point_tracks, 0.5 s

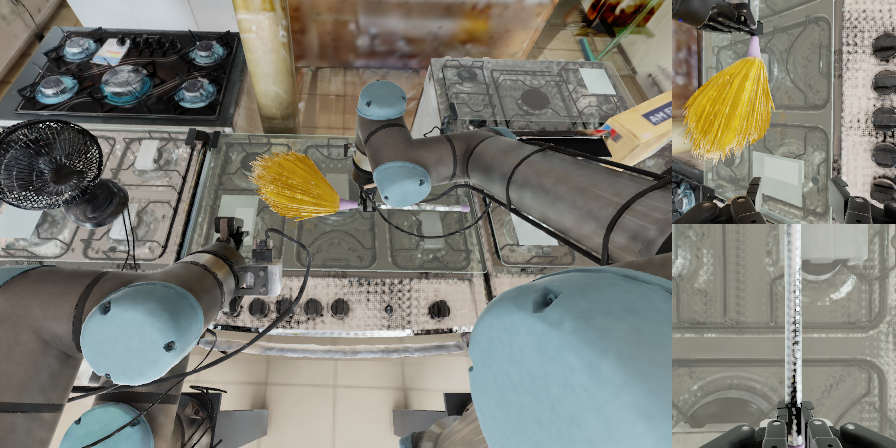R 67 -45 792, -2 48 88, 0 88 -48, 13. L -159 48 568, -2 -13 99, -2 99 13, 59. Camera 763, 2 -48 -88
0: (369.9, 173.8, 0.687)
1: (364.2, 199.0, 0.800)
2: (364.7, 210.9, 0.784)
10: (218.9, 271.1, 0.449)
11: (242.6, 274.9, 0.573)
12: (241.8, 229.2, 0.563)

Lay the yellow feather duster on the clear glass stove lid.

0: (367.8, 181.0, 0.708)
1: (362.6, 206.7, 0.818)
2: (362.9, 214.0, 0.809)
10: (218.8, 271.0, 0.449)
11: (242.6, 275.1, 0.573)
12: (241.8, 229.0, 0.563)
